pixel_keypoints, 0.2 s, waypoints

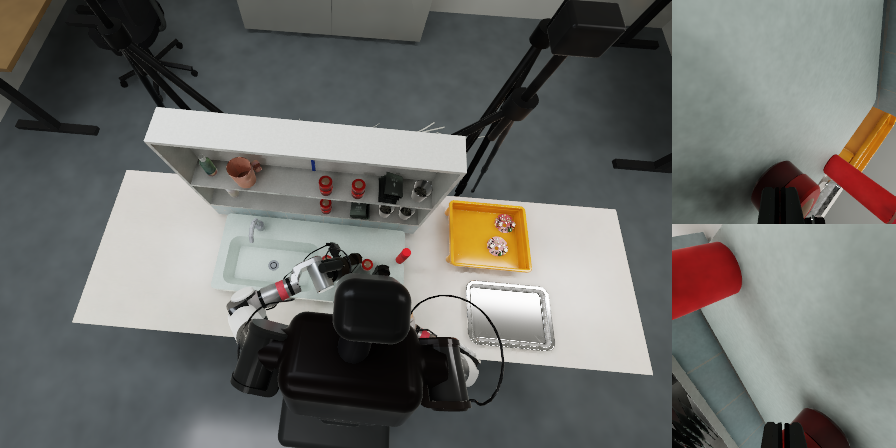R 174 186 1235, 2 -48 88, -42 79 45, 0. L 88 159 1251, 52 -17 84, 49 -75 -45, 0. Camera 1331, 1 -32 -95

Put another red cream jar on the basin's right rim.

R546596475544563477542568477 L507568475523552477521557477
